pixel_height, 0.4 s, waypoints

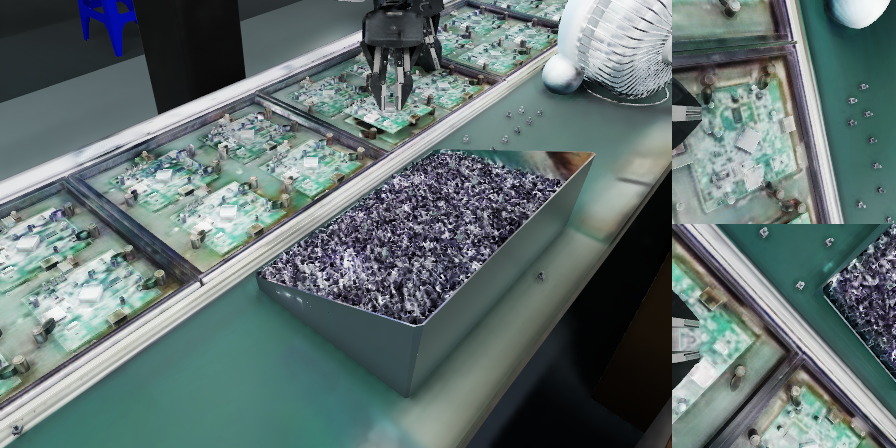R 83 374 734, 1 92 -40, -100 -1 -4, 18. L 167 390 904, 31 81 -49, -84 -1 -54, 0. Camera 404, 0 64 77, 100 -1 0

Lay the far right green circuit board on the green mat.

R393089048499500499482 L430064009502500501500
